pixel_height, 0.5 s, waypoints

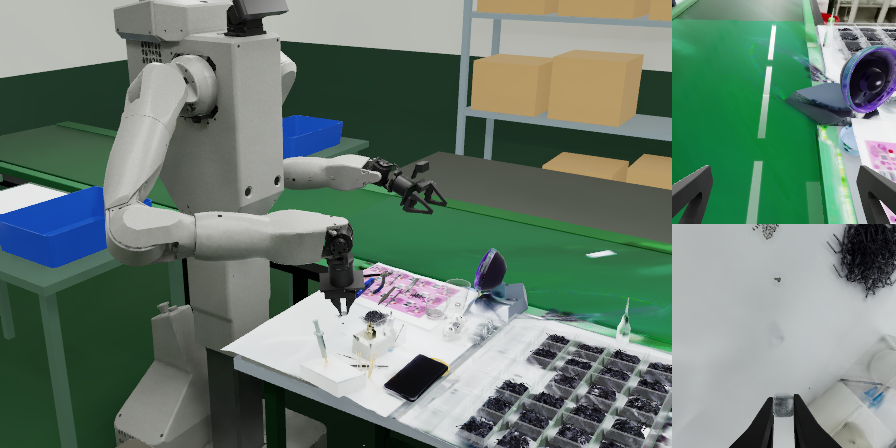R 19 799 1594, 6 97 24, 100 -7 3, 12. L 296 707 2084, 77 35 -53, -57 2 -82, 89. Camera 880, 0 34 94, 100 0 0

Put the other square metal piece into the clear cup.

R374287119498516500488 L436207174500500500500
